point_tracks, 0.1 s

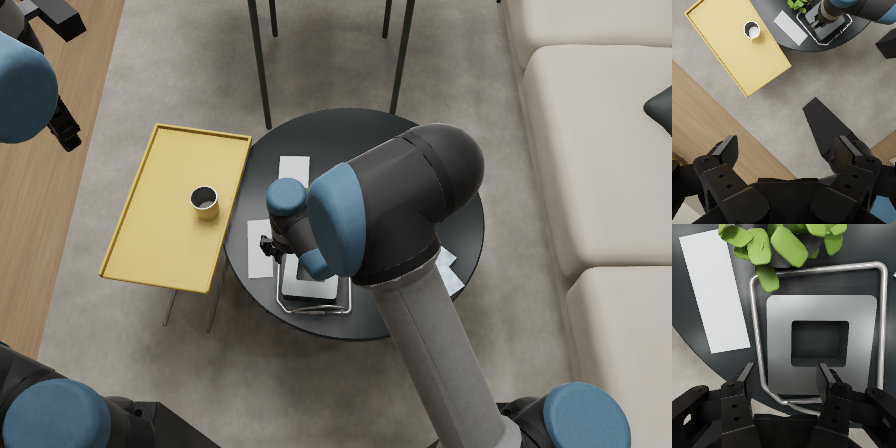R -97 80 1299, -2 46 89, 100 9 -2, 52. L -360 -128 717, -3 46 89, 73 62 -30, 85. Camera 1284, 2 -47 -88
0: (290.7, 236.1, 1.192)
1: (277.7, 257.8, 1.300)
2: (309.0, 260.6, 1.298)
10: (4.4, 53.2, 0.610)
11: (75.0, 146.7, 0.701)
12: (26.9, 99.5, 0.732)

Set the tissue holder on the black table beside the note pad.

0: (286.5, 238.3, 1.191)
1: (273.6, 260.5, 1.297)
2: (305.0, 263.7, 1.296)
10: (4.5, 53.3, 0.611)
11: (75.0, 146.8, 0.701)
12: (26.9, 99.5, 0.732)
